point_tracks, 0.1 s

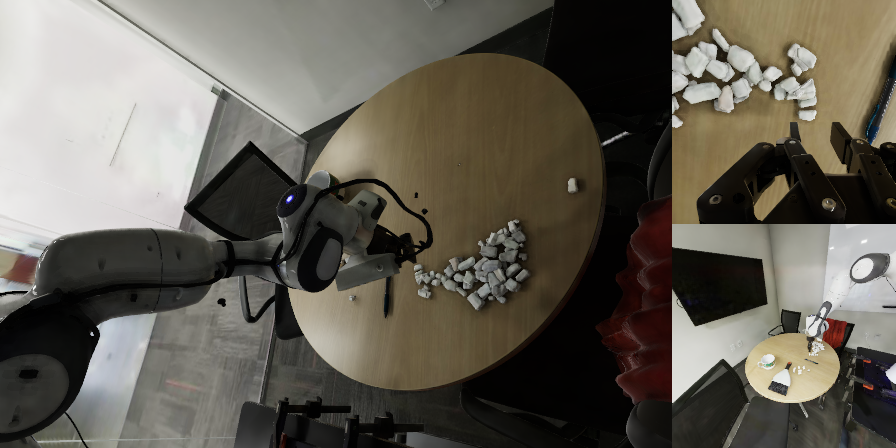R 156 82 846, 68 36 64, -73 34 59, 35. Camera 741, -68 -35 -64
0: (372.3, 243.1, 0.769)
1: (415.3, 256.9, 0.830)
2: (395.0, 263.7, 0.862)

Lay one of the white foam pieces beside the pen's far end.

0: (375.8, 244.9, 0.776)
1: (418.5, 258.3, 0.836)
2: (398.2, 264.5, 0.870)
